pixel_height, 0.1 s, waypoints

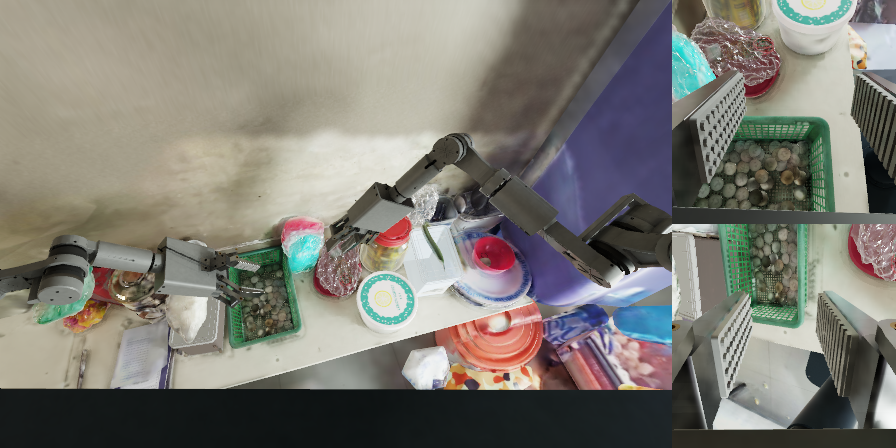R 9 632 387, -55 83 -6, 81 55 19, 34. L -173 642 305, 68 71 18, 25 1 -97, 55. Base. Head 0 54. Camera 943, 0 82 58, 100 -1 0

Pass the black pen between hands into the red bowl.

R323252316496499505501 L255281301499500500501 E500500
